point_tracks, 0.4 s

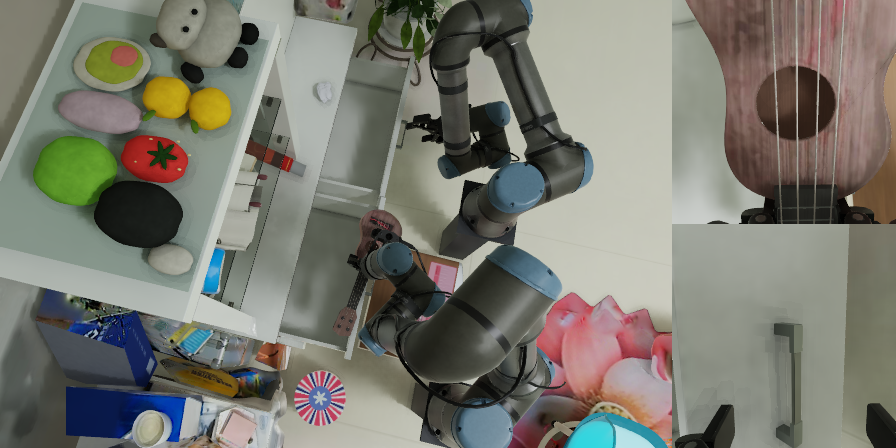R 266 -308 1583, -68 3 73, 69 34 64, 87. L 84 132 1363, -16 16 97, 92 37 9, 33. Camera 1658, 0 -27 -96
0: (444.8, 126.5, 1.495)
1: (405.1, 125.6, 1.549)
2: (423.6, 140.3, 1.617)
10: (374.5, 266.1, 1.246)
11: (373.2, 272.6, 1.365)
12: (356.4, 266.0, 1.361)

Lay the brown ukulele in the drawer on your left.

0: (444.8, 126.5, 1.495)
1: (405.1, 125.6, 1.549)
2: (423.5, 140.3, 1.616)
10: (350.5, 259.6, 1.239)
11: (343.3, 262.9, 1.357)
12: (336.8, 261.1, 1.353)
